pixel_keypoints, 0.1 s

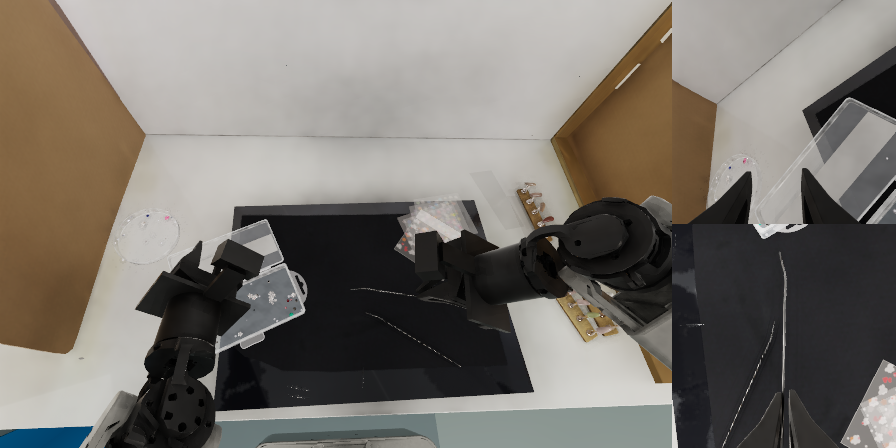R 120 93 423, -55 35 76, 12 -87 48, 5. L -170 40 426, -13 -61 78, 74 46 49, 30. Camera 508, 6 -47 -88

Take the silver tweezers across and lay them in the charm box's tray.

R639536496560591494558569488 L373704499406582493373553468
